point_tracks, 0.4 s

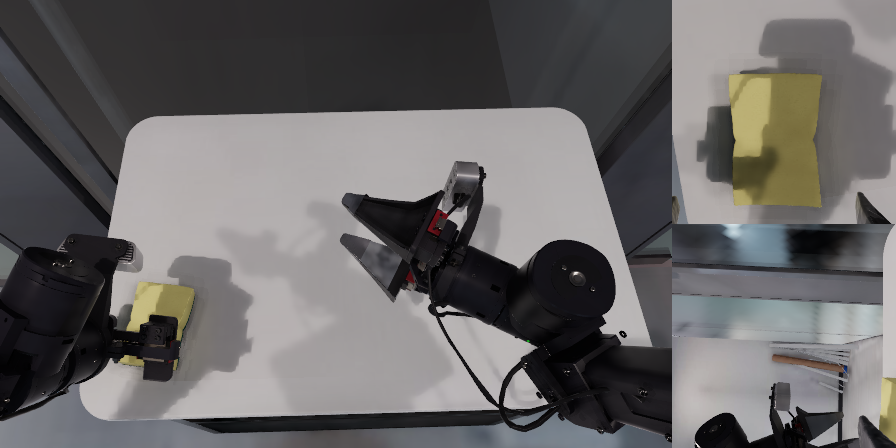R 18 4 479, -89 -42 19, 1 39 92, 87. L -229 116 546, 4 4 100, 99 11 -4, 87. Camera 641, 0 -44 -90
0: (473.9, 284.2, 0.456)
1: (356.7, 204.7, 0.430)
2: (354.2, 247.7, 0.528)
10: (59.4, 354.9, 0.426)
11: (173.0, 336.6, 0.544)
12: (76.5, 324.9, 0.548)

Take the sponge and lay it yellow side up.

done
